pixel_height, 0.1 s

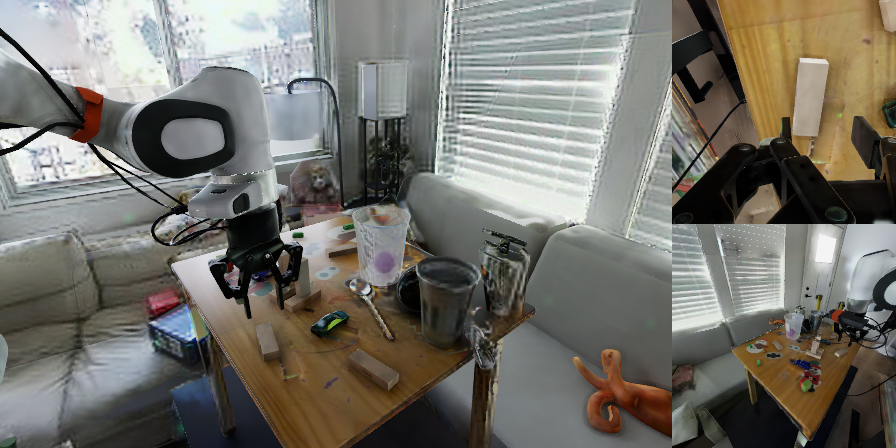R -125 343 491, 4 100 -9, 91 0 41, 49. Camera 416, -1 39 92, 100 4 0

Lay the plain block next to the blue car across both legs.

R264317054506504502500
